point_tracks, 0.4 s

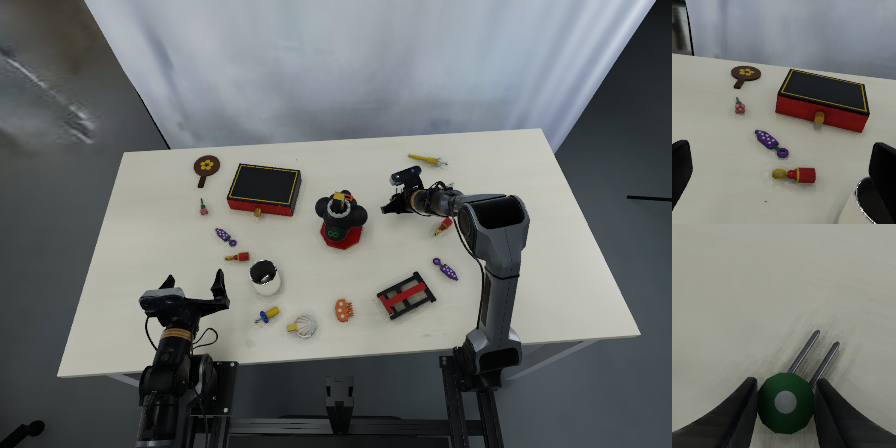R 181 -71 1101, -26 -9 96, 92 -33 22, 31. L -299 116 810, -5 -70 72, 99 -13 -5, 100. Camera 934, -1 -53 -85
0: (418.3, 200.8, 0.986)
1: (391.0, 202.3, 1.095)
2: (406.7, 196.6, 1.106)
10: (181.6, 329.1, 0.724)
11: (222.7, 275.2, 0.807)
12: (167.8, 281.9, 0.813)

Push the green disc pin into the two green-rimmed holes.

0: (419.5, 197.2, 0.972)
1: (394.2, 198.5, 1.084)
2: (406.7, 194.0, 1.092)
